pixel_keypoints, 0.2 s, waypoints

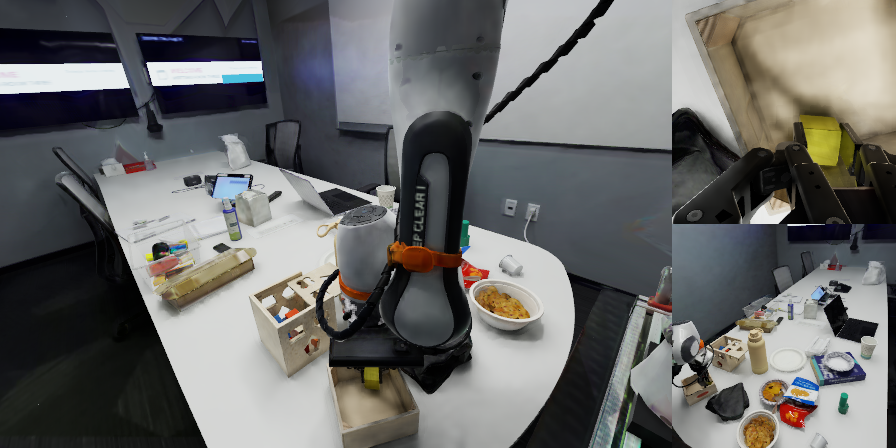R 70 295 553, 9 90 42, -99 4 12, 30. Camera 542, -9 -90 -42

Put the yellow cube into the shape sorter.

R538622444547698451536698445
